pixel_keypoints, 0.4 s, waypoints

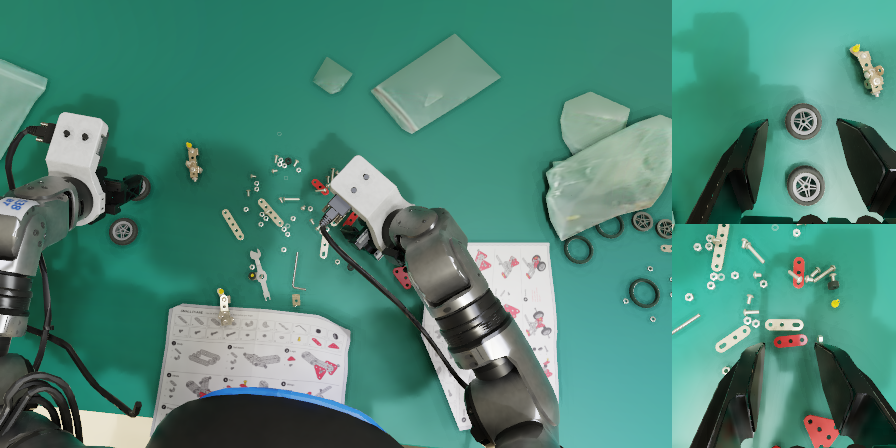R 26 -5 722, -44 -12 89, 66 -71 23, 35. L -273 -57 713, 12 -29 95, 98 19 -6, 49. Camera 723, 0 -28 -96

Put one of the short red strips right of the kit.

R566515535504517531530476529 L229468500308439500259425500
